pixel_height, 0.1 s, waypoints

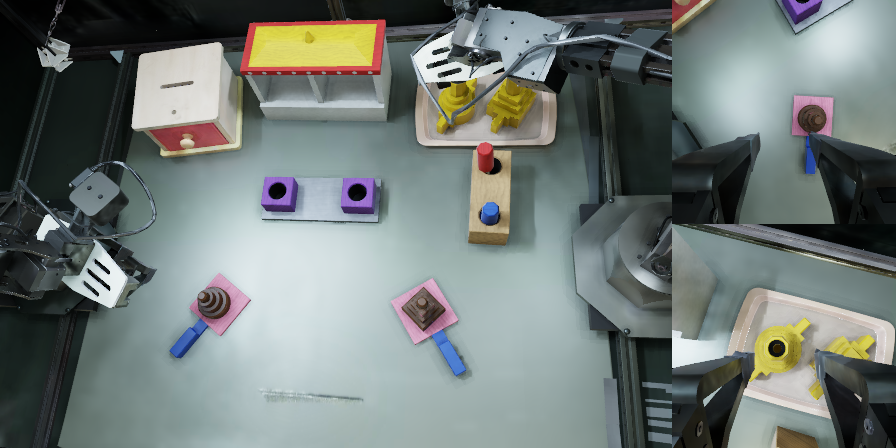R 56 724 500, -7 89 45, 98 -1 17, 44. L -402 682 217, 24 93 28, 80 -2 -60, 40. Camera 854, -17 92 35, 98 18 0

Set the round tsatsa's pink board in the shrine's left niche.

R473064194499490502501 L154311126501502502496
